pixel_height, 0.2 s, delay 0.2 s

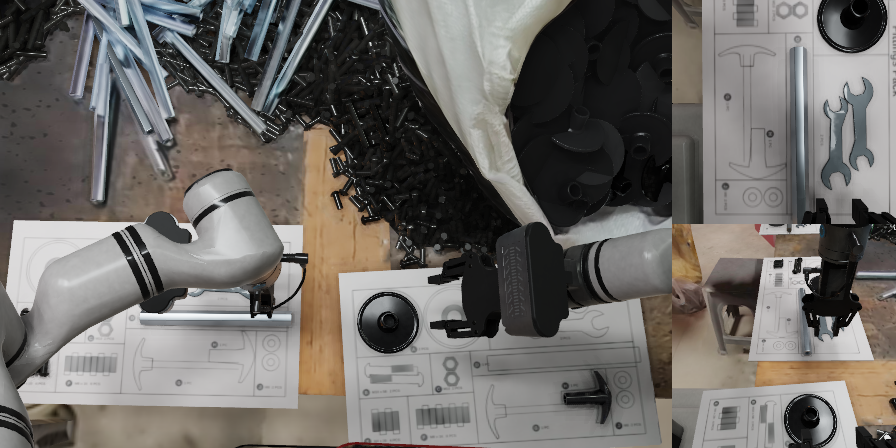R 119 915 133, -61 79 -2, -3 0 100, 43. L -82 986 162, 1 100 0, 3 0 100, 27. Camera 1034, 0 97 24, 100 0 0

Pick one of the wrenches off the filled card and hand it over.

R444302118500500500501 L247285041499499500499
